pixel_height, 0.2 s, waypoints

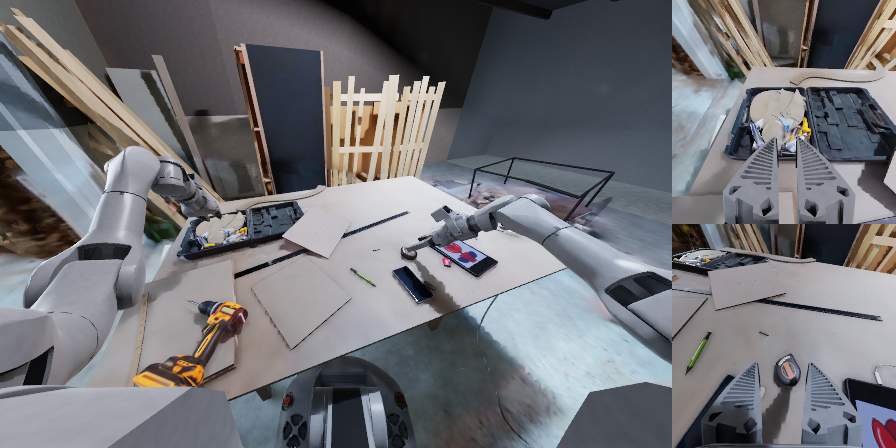R 338 519 632, -43 75 50, 74 -2 67, 87. L -522 407 681, -26 75 62, 92 0 39, 33. Base. Camera 612, 0 55 84, 100 1 0

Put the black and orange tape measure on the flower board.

R416244091499502500501 L213218205500500500501 B500500500
